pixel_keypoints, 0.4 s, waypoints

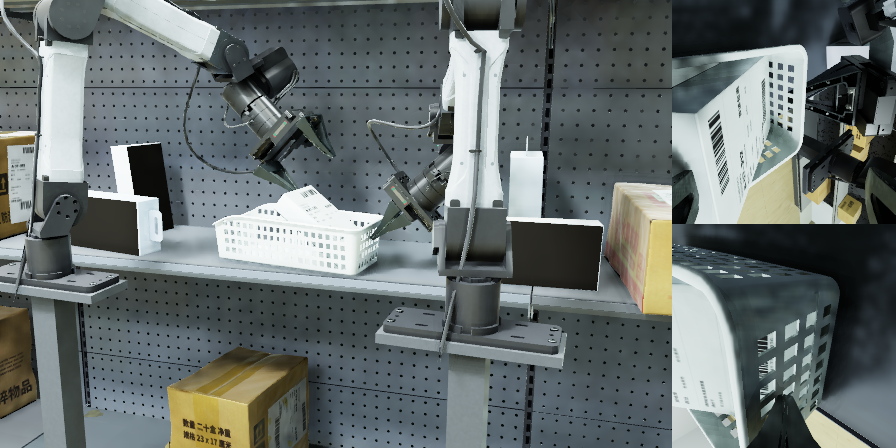R 67 13 1113, -70 62 36, 64 77 -8, 0. L -42 -88 1150, 66 74 -13, 64 -64 -42, 88. Camera 305, 0 -98 -21

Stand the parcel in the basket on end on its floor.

R597439500537504500545519500 L436334494506367490471439486
